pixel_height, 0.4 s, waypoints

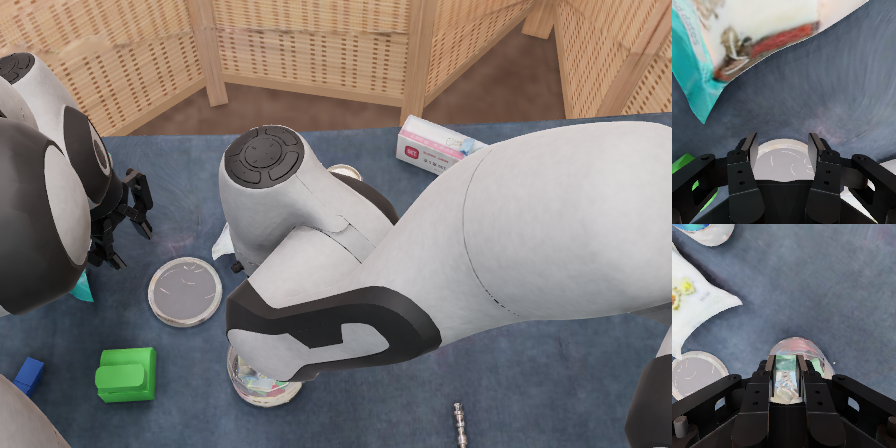R -60 887 359, 0 100 0, 61 0 -79, 18. L -279 954 472, 18 98 -11, 56 -1 83, 46. Camera 1017, 0 88 47, 100 0 0

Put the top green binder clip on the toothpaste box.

R348189170502500500490 L129244063500500500500
